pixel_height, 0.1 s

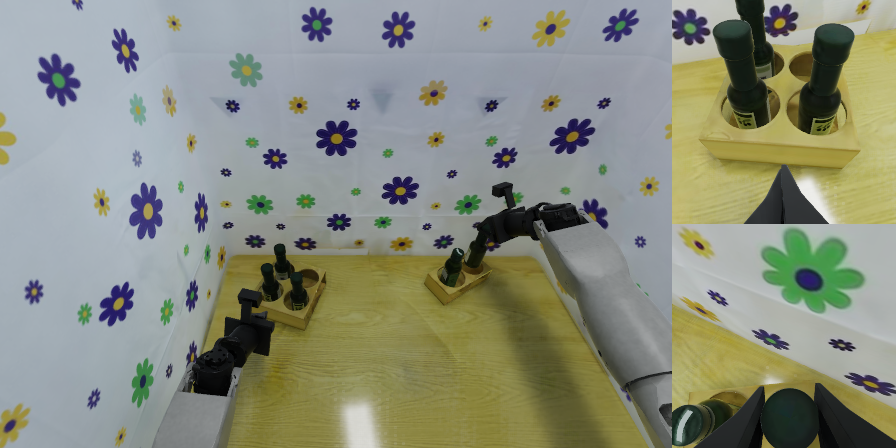R 402 600 655, -32 66 68, 90 0 43, 31. L -165 684 430, 22 48 85, 97 1 -25, 0. Base. Camera 808, 0 67 74, 100 0 0

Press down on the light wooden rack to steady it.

R476222214500497500483 L270309115499505500500 B500500499
